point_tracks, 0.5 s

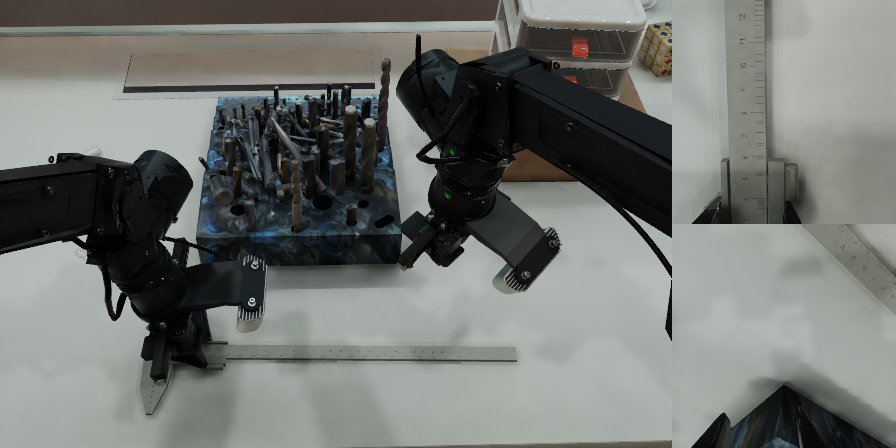R 117 23 807, -4 52 85, -69 60 -40, 33. L -144 132 821, 29 65 71, -1 74 -67, 29. Camera 718, 1 -66 -75
0: (468.9, 180.5, 0.705)
1: (463.1, 230.9, 0.817)
2: (431.3, 261.7, 0.796)
10: (149.1, 281.1, 0.736)
11: (197.8, 368.0, 0.804)
12: (203.5, 328.8, 0.837)

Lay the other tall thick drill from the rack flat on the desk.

0: (452.0, 104.4, 0.708)
1: (420.5, 150.4, 0.825)
2: (387.9, 177.0, 0.800)
10: (150.2, 280.4, 0.736)
11: (199.4, 362.1, 0.809)
12: (203.6, 331.6, 0.835)
